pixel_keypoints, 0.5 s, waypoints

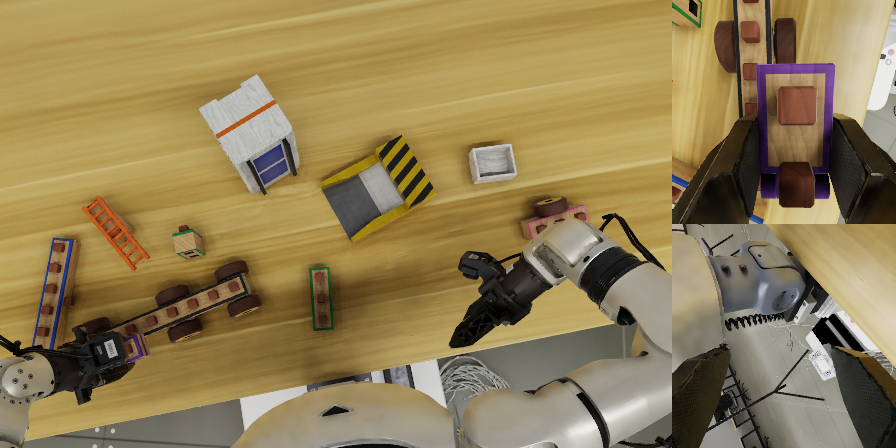R 167 142 742, -60 66 45, 42 -22 88, 63. L -290 177 769, 38 2 93, 38 91 -17, 31. Camera 894, 0 -20 -98

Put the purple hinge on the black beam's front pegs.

R694577500618680497632642502 L206723497283703502279683495
